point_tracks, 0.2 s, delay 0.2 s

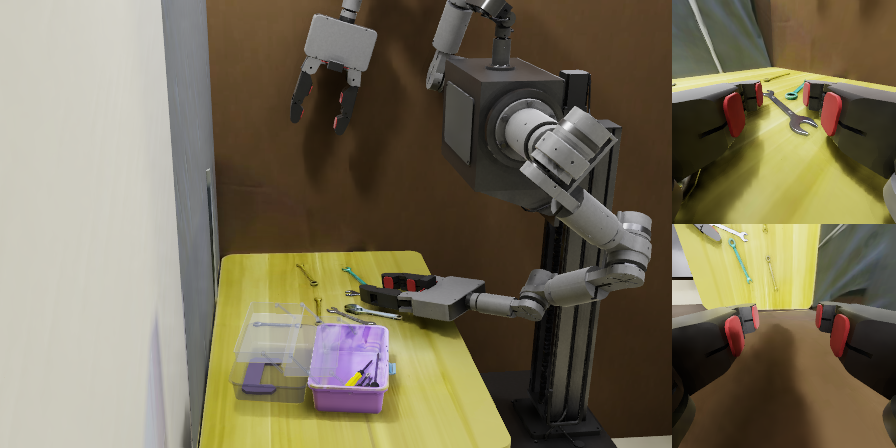R -53 -283 2228, -29 91 31, -95 -24 -18, 106. L 107 167 2123, -76 -7 65, 65 -22 73, 82. Camera 911, 0 -94 -34
0: (329.4, 81.5, 2.191)
1: (338.6, 128.7, 2.239)
2: (295.4, 116.8, 2.216)
10: (413.1, 292.4, 2.044)
11: (387.7, 281.4, 2.160)
12: (364.3, 292.0, 2.085)

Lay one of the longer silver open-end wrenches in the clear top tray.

10: (413.1, 294.4, 2.046)
11: (387.7, 283.3, 2.161)
12: (364.4, 293.9, 2.087)
